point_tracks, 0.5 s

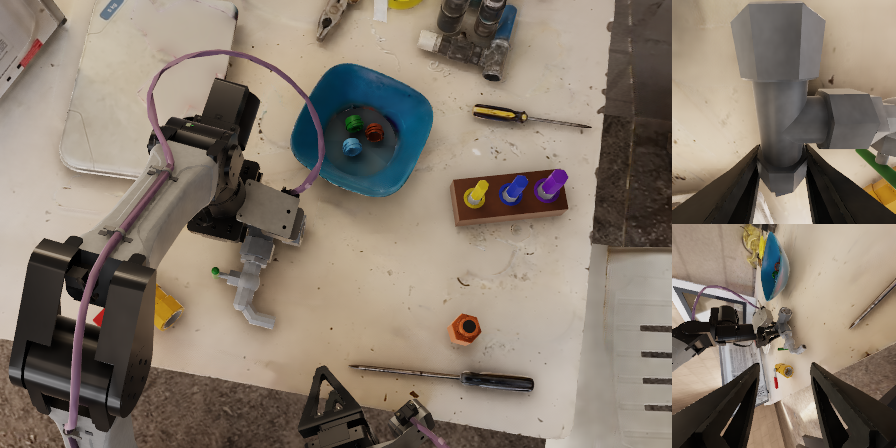R -6 183 838, -21 -74 64, 24 59 77, 52. L -133 -12 999, 4 25 97, -24 94 -24, 40. Camera 990, 0 -24 -97
0: (355.3, 494.5, 0.761)
1: (321.9, 375.3, 0.811)
2: (338.2, 403.2, 0.866)
10: (218.1, 187.5, 0.883)
11: (229.2, 236.3, 0.992)
12: (241.5, 193.6, 1.006)

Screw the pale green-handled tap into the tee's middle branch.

0: (355.4, 494.6, 0.761)
1: (321.9, 375.3, 0.810)
2: (338.1, 403.2, 0.866)
10: (218.2, 187.8, 0.885)
11: (233.0, 222.4, 0.998)
12: (237.2, 208.2, 1.003)
